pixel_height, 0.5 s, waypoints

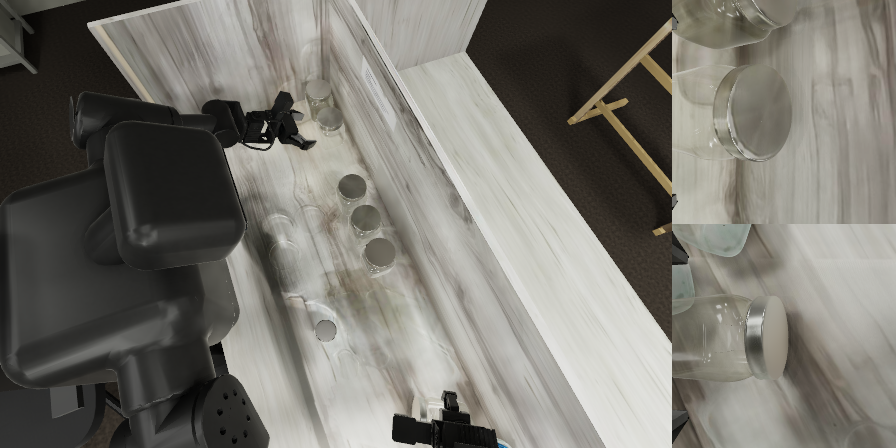R 254 884 -150, 14 99 -2, 12 1 99, 98. L -79 921 691, 80 50 33, 38 0 -92, 106. Camera 1009, 0 93 36, 100 0 0

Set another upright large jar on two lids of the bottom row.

R446424125500500500501 L329130059500502500501
